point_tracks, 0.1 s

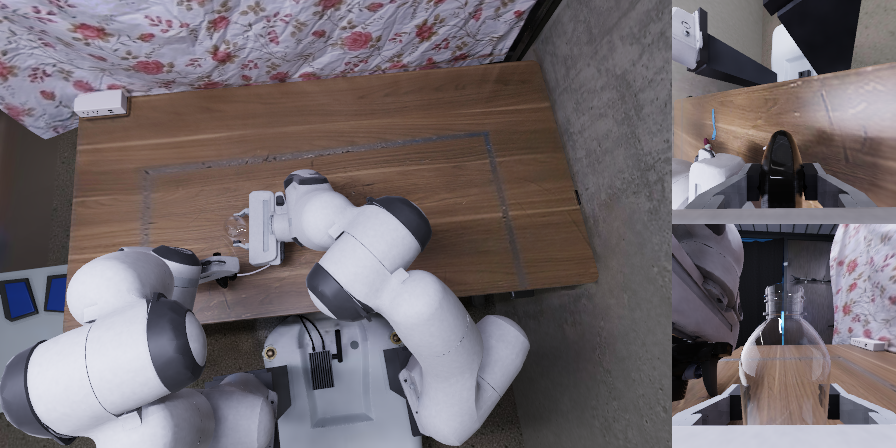R -262 16 1161, -99 9 12, -6 -96 29, 59. L -289 129 1113, 54 16 83, -83 27 49, 31. Camera 1195, 0 -29 -96
0: (281.6, 226.0, 1.147)
1: (237.7, 244.6, 1.150)
2: (238.0, 216.0, 1.172)
10: (184.3, 270.9, 1.014)
11: (216.1, 276.6, 1.126)
12: (230.1, 272.3, 1.101)

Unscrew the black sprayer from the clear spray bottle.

0: (273.2, 223.0, 1.152)
1: (230.2, 242.4, 1.155)
2: (229.6, 215.3, 1.176)
10: (187.1, 270.9, 1.039)
11: (218.4, 276.5, 1.149)
12: (231.2, 272.6, 1.126)
